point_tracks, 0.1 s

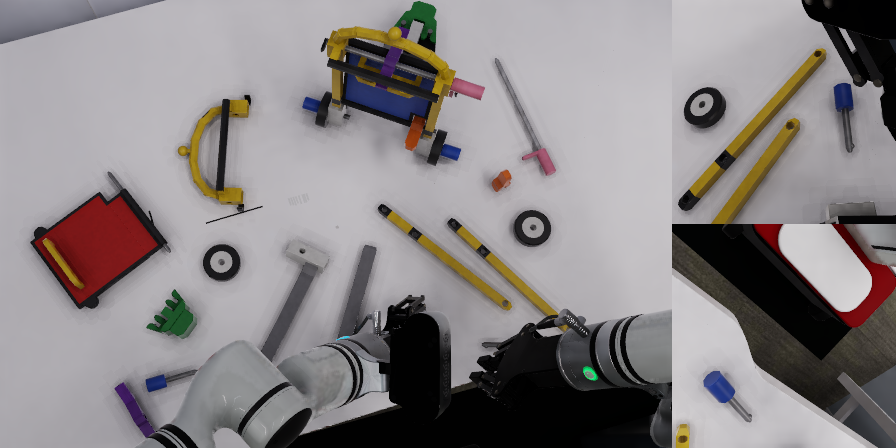R 158 154 874, -46 24 85, -49 73 -47, 14. L 98 130 943, 48 -4 87, 4 100 3, 46. Camera 978, 0 -26 -97
0: (567.6, 359.3, 0.772)
1: (493.7, 357.9, 0.882)
2: (480.5, 384.7, 0.866)
10: (375.3, 358.4, 0.839)
11: (423.4, 368.5, 0.944)
12: (421.4, 309.9, 0.943)

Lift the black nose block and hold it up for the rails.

0: (567.5, 359.4, 0.772)
1: (493.8, 357.8, 0.882)
2: (480.3, 385.1, 0.866)
10: (375.5, 358.2, 0.838)
11: (422.9, 348.9, 0.944)
12: (422.2, 329.2, 0.943)
